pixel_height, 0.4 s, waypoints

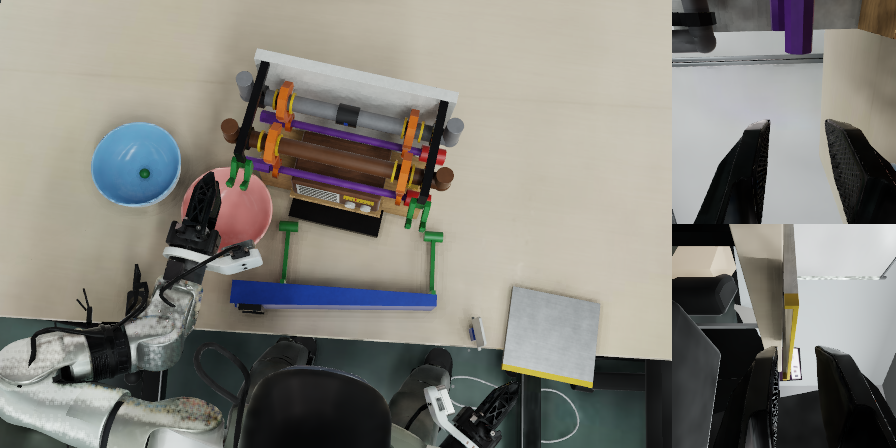R 251 934 5, 68 0 74, 0 -100 0, 21. L -161 789 262, 24 2 97, -2 100 -2, 31. Camera 940, 0 97 26, 100 0 0

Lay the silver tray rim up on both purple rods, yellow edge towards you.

R527367005501497501499 L214186151500500500501
